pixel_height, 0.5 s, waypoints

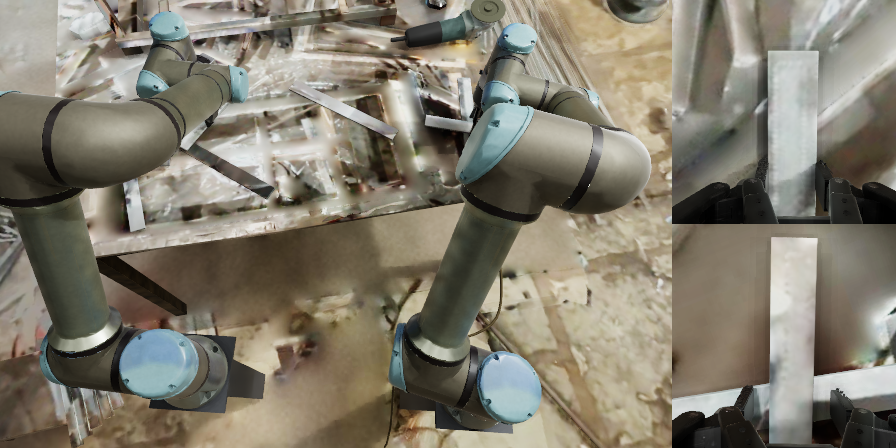R 388 995 709, 0 100 0, -20 0 -98, 64. L -360 997 729, -2 100 -3, 86 1 -50, 40. Camera 1017, 1 92 39, 100 -1 0

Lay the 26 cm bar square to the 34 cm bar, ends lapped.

R473127019500500500485 L202117028499500500514
